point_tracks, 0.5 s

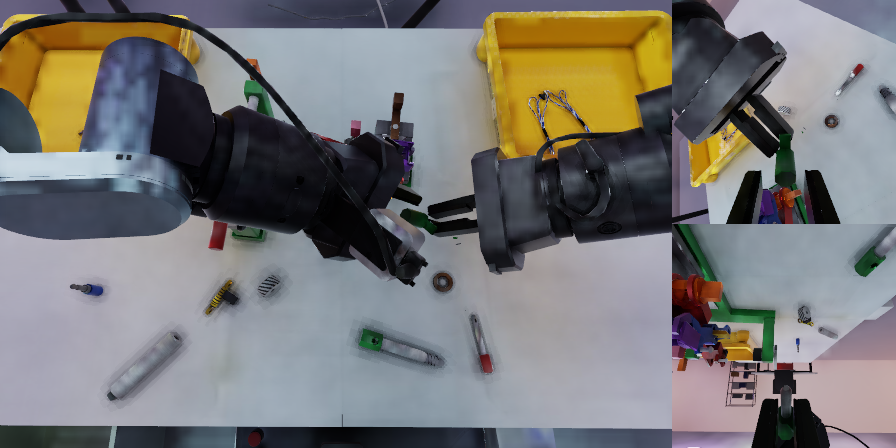R 112 -3 408, -78 18 60, -1 96 -29, 8. L 68 -12 385, 80 18 58, -43 83 34, 27. Camera 602, 0 -29 -96
0: (561.1, 197.4, 0.336)
1: (436.3, 209.5, 0.412)
2: (438.1, 233.2, 0.404)
10: (304.1, 185.4, 0.316)
11: (390.2, 231.6, 0.393)
12: (412.6, 193.4, 0.377)

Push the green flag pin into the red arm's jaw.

0: (561.1, 197.5, 0.336)
1: (436.5, 212.8, 0.411)
2: (437.9, 230.0, 0.405)
10: (309.7, 187.6, 0.322)
11: (393.2, 232.5, 0.399)
12: (415.0, 195.3, 0.384)
